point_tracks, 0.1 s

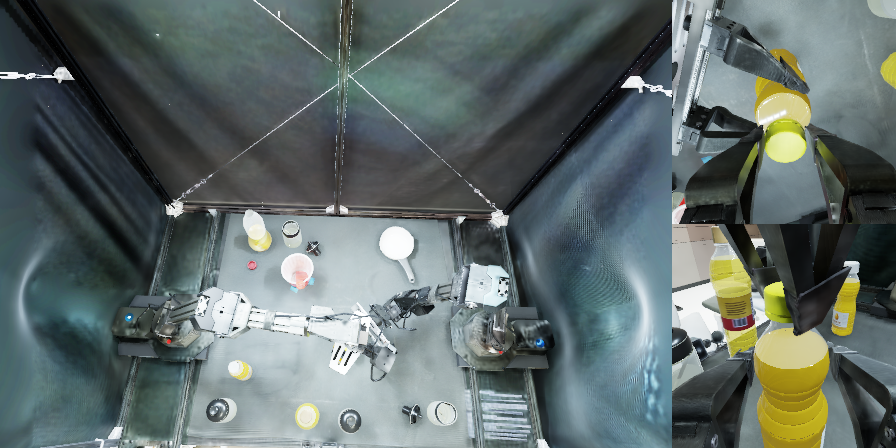R 20 346 1065, -81 52 -28, -59 -73 35, 52. L 24 326 1026, -3 43 90, -45 80 -40, 32. Camera 1250, 2 -44 -90
0: (376.6, 322.5, 1.099)
1: (351.1, 359.1, 1.052)
2: (335.6, 337.3, 1.078)
10: (347.7, 338.4, 0.917)
11: (340.7, 354.6, 1.015)
12: (349.3, 336.7, 1.036)

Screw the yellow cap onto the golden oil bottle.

0: (376.3, 321.9, 1.100)
1: (349.1, 356.2, 1.057)
2: (336.7, 338.8, 1.078)
10: (347.3, 339.7, 0.917)
11: (340.6, 354.6, 1.016)
12: (348.6, 338.9, 1.034)
